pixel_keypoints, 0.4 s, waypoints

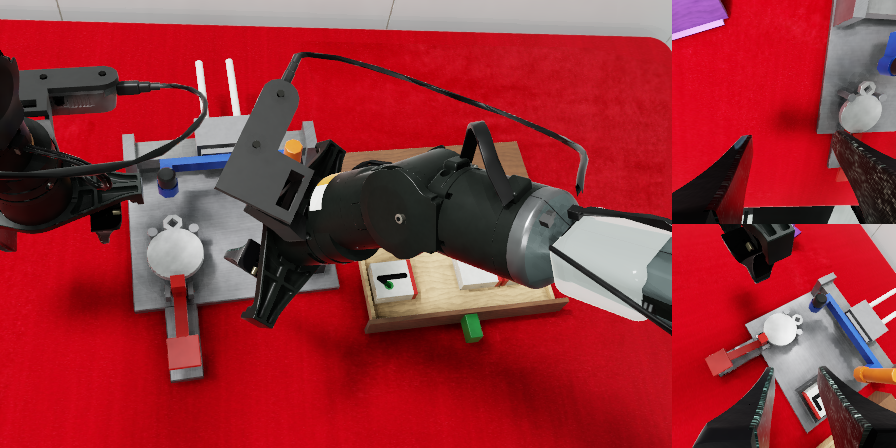R -76 10 630, -61 7 79, 36 -86 35, 41. L -250 7 635, -14 41 90, 98 -10 20, 74. Camera 690, 13 -48 -87

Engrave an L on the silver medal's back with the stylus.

R520316516441418529491361538 L188415500279503501164520499
